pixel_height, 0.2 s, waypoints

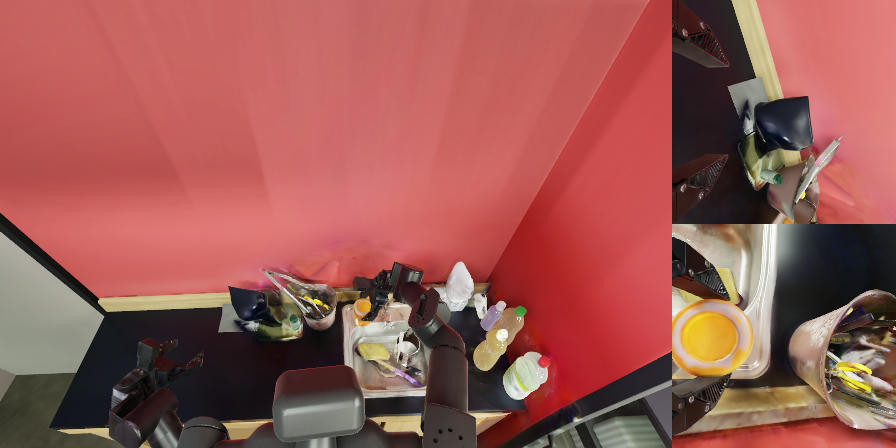R 71 1211 626, -42 91 -5, -11 0 99, 83. L -511 1038 417, 26 59 77, 94 4 -35, 99. Camera 1286, -2 73 68, 100 3 0

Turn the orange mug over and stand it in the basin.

R363308117494504502479 L210347244513517510457
